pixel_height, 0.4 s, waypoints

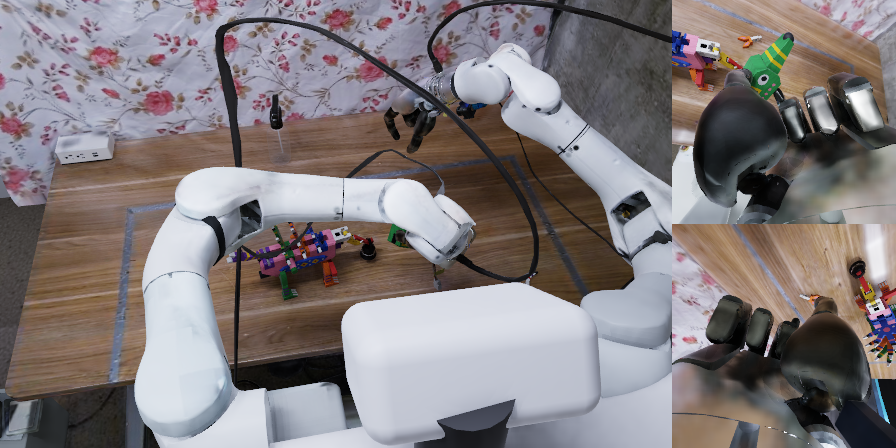R 143 773 828, -10 99 -12, 45 -6 -89, 37, tips 0 -148 240, 1 -194 241, 9 -149 145, 31 -152 139, 49 -153 126. L 147 849 645, -51 45 73, 82 51 26, 39, tips -35 147 227, -34 198 225, -17 158 128, 3 162 122, 21 171 111. Camera 1060, 0 78 62, 100 0 0

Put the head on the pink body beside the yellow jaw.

R404142287500500500502t500500500i500501500 L436223191524522539461t500500500i500500500r500500500
